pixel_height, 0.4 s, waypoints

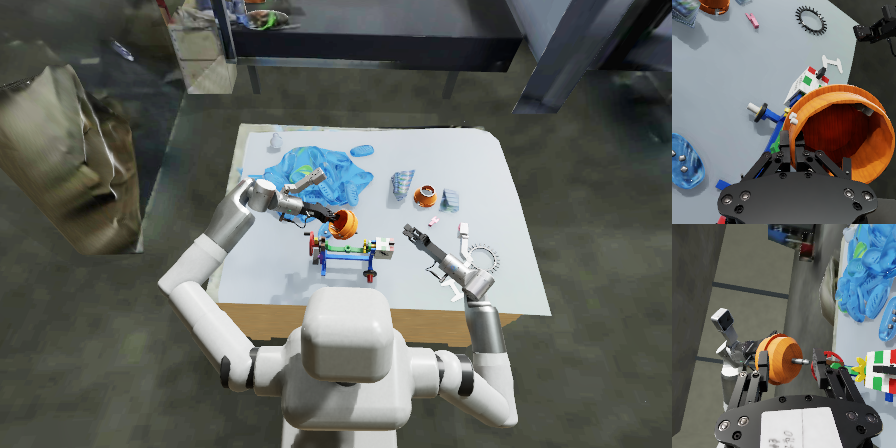R 233 958 548, -72 -5 70, 11 98 18, 40. L 4 967 609, 84 54 9, 35 -39 -85, 4. Camera 1243, 1 86 51, 100 -1 0

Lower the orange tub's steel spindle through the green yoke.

R425232275505496478501 L339217264505508522496
